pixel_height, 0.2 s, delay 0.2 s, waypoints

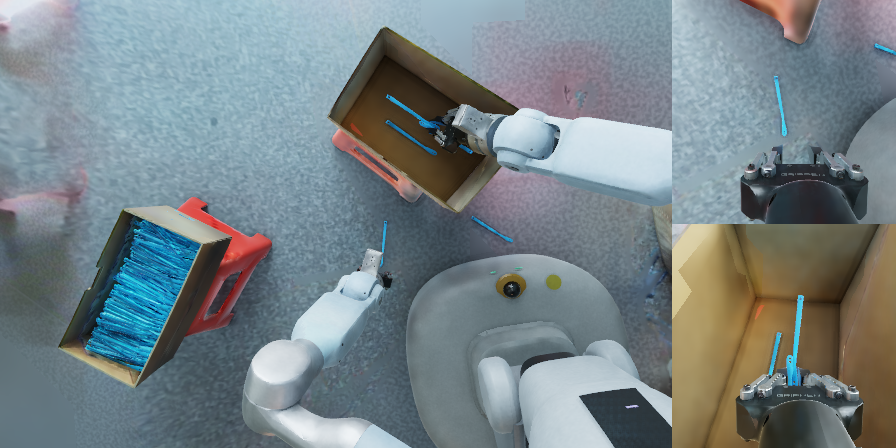R 99 1122 97, -44 88 17, 42 4 90, 16. L -10 1357 -275, 13 99 -3, 96 -14 -25, 36. Camera 1515, -10 99 -11, 100 10 0

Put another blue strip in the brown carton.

R428125365500501499484 L379272138500497503501
